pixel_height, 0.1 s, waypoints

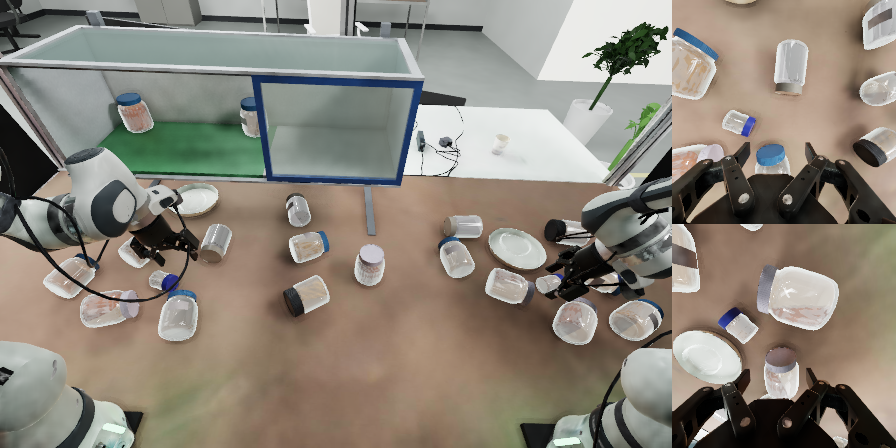R 604 710 501, -29 94 17, -42 3 -91, 88. L -397 683 533, 17 98 7, 98 -18 9, 87. Camera 822, 2 71 71, 100 -3 0

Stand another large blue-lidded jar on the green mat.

R548283112501500500500 L174274125485493506501
